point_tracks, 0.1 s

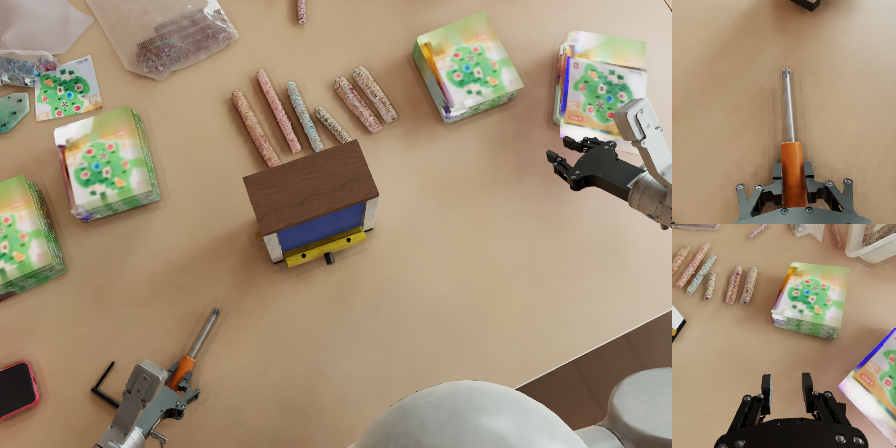R 346 -110 1004, -54 -45 71, 76 -62 18, 29. L -257 249 1079, 33 -44 84, 89 44 -11, 20. Camera 1126, 0 -28 -96
0: (632.2, 184.1, 0.918)
1: (553.3, 161.4, 0.999)
2: (575.8, 142.1, 1.008)
10: (135.4, 428.1, 0.979)
11: (188.6, 382.4, 1.077)
12: (167.7, 371.0, 1.081)

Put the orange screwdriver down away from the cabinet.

0: (632.3, 184.1, 0.918)
1: (553.2, 161.5, 0.999)
2: (575.8, 142.1, 1.008)
10: (135.6, 428.5, 0.979)
11: (192.3, 384.9, 1.076)
12: (164.4, 369.6, 1.082)
